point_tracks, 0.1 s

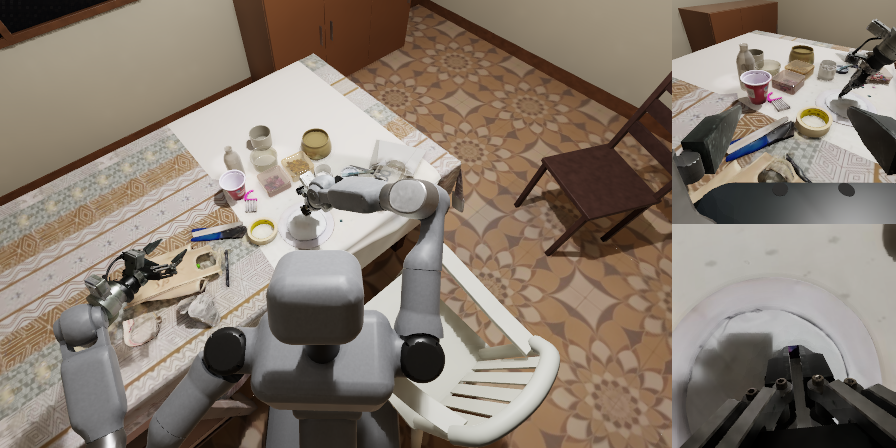R -110 -44 1383, -25 20 95, 78 -53 32, 11. L -471 61 1036, 40 -60 69, 91 32 -26, 88. Camera 1168, -1 -53 -85
0: (313.3, 204.6, 1.269)
1: (304.2, 214.6, 1.378)
2: (310.6, 210.4, 1.388)
10: (141.1, 273.9, 0.952)
11: (188.5, 251.4, 1.022)
12: (158.8, 239.0, 1.049)

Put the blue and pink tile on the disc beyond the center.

0: (312.9, 205.1, 1.269)
1: (302.2, 216.2, 1.376)
2: (311.9, 209.9, 1.391)
